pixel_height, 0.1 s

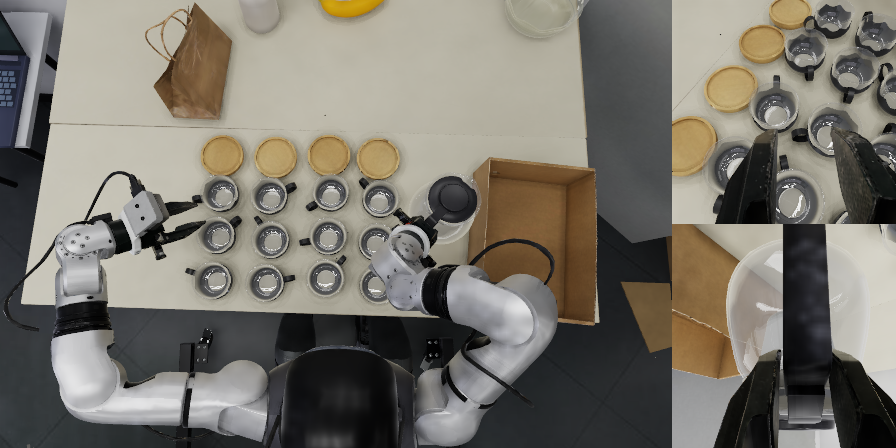R 146 724 126, 43 81 41, -72 3 69, 20. L -243 684 139, 74 56 38, 47 -1 -88, 26. Camera 896, -1 98 18, 100 1 0

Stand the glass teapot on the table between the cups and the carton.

R428227160504495500480 L195215212500500500501
